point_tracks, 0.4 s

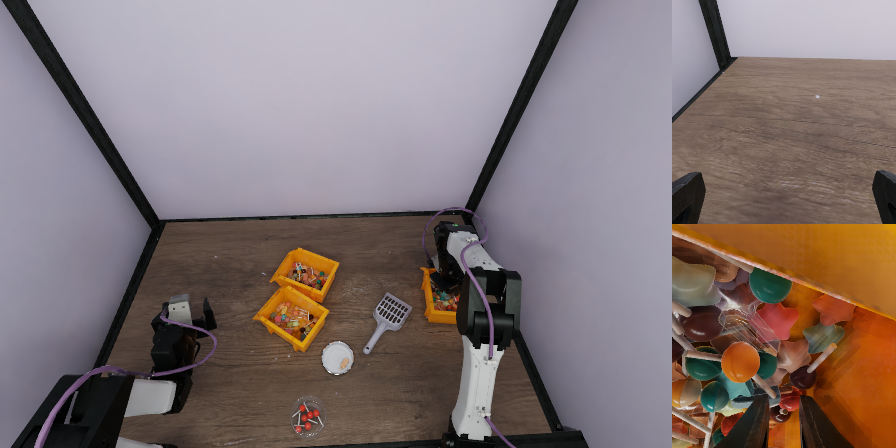R 351 207 945, 30 73 62, 91 -42 6, 15. L -393 217 838, -26 -55 79, 97 -15 21, 87. Camera 873, 1 -66 -75
0: (450.4, 267.3, 0.871)
1: (448.1, 295.7, 0.944)
2: (458.5, 290.6, 0.946)
10: (182.1, 344.2, 0.743)
11: (209.2, 301.6, 0.850)
12: (166.0, 309.8, 0.827)

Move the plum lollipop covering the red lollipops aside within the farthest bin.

0: (449.6, 268.4, 0.876)
1: (447.9, 296.0, 0.950)
2: (456.2, 292.0, 0.952)
10: (182.1, 344.2, 0.743)
11: (209.1, 301.6, 0.850)
12: (165.9, 309.9, 0.826)
